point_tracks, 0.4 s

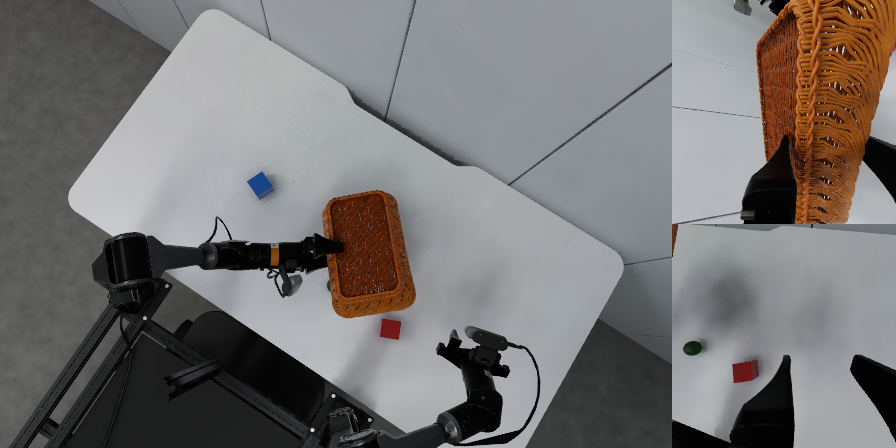R 298 262 1208, 9 -37 92, 94 33 4, 65. L -5 71 1238, 97 1 26, -24 43 87, 76. Camera 1432, 0 -16 -99
0: (476.8, 374.5, 1.097)
1: (450.9, 334.6, 1.206)
2: (486.2, 346.9, 1.210)
10: (282.1, 255.2, 1.207)
11: (329.1, 262.4, 1.280)
12: (338.9, 246.7, 1.196)

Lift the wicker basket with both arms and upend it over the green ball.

0: (480.5, 382.8, 1.097)
1: (457.1, 343.4, 1.210)
2: (494.1, 354.7, 1.206)
10: (272.4, 260.4, 1.223)
11: (316.4, 269.6, 1.293)
12: (325.5, 266.5, 1.244)
